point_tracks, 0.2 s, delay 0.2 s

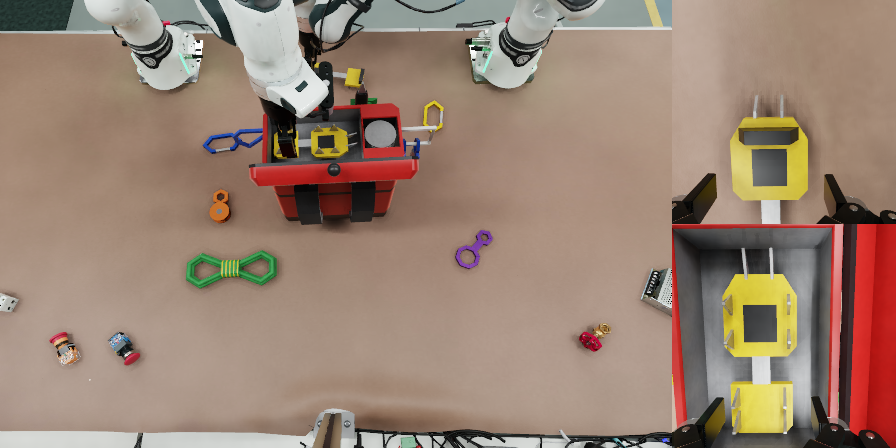R -91 -175 820, 3 35 94, 5 94 -35, 75. L -65 -482 1224, 3 32 95, 19 -93 31, 89. Camera 1039, -2 -33 -94
0: (282.5, 101.8, 0.707)
1: (291.3, 119.4, 0.836)
2: (292.0, 159.1, 0.803)
10: (311.6, 37.2, 1.111)
11: (318.5, 52.8, 1.241)
12: (311.0, 81.6, 1.207)

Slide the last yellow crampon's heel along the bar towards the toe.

0: (275.2, 91.6, 0.690)
1: (285.1, 110.3, 0.819)
2: (285.2, 150.8, 0.787)
10: (310.1, 42.2, 1.130)
11: (316.7, 57.9, 1.261)
12: (309.7, 86.0, 1.225)
